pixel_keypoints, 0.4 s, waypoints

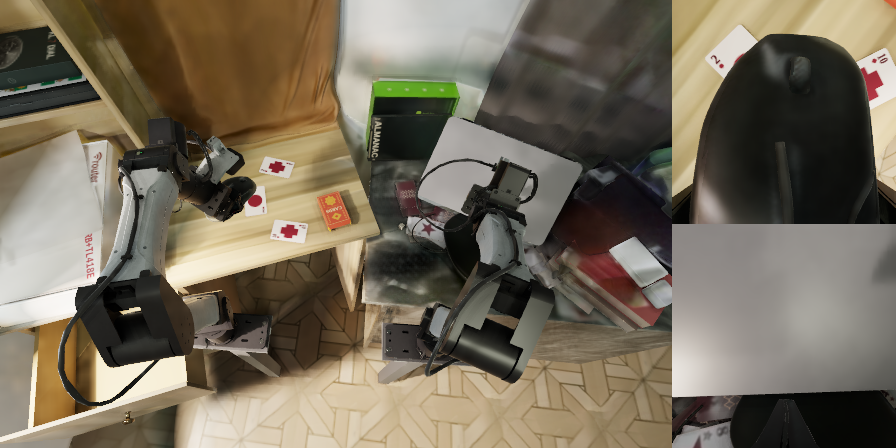R 354 -53 867, 32 -20 93, 88 42 -21, 0. L -237 -54 801, 26 13 96, 82 49 -29, 71. Camera 848, 1 -46 -89

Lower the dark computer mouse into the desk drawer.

R654479500 L322491461369504487332502458
